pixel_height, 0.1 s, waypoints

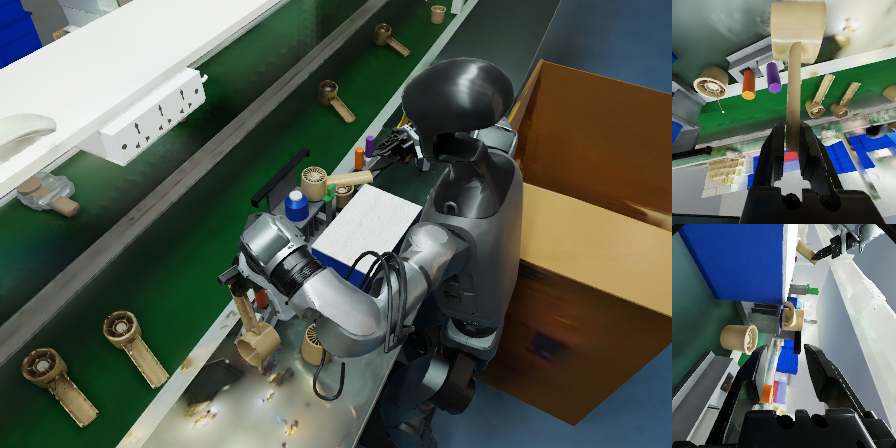R 87 684 822, -78 15 -60, -9 -99 -12, 41. L -158 623 428, -46 88 13, -59 -20 -78, 12. Camera 801, 0 74 67, 100 0 0

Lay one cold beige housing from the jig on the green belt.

R376165122487486510501 L224291158474508514488
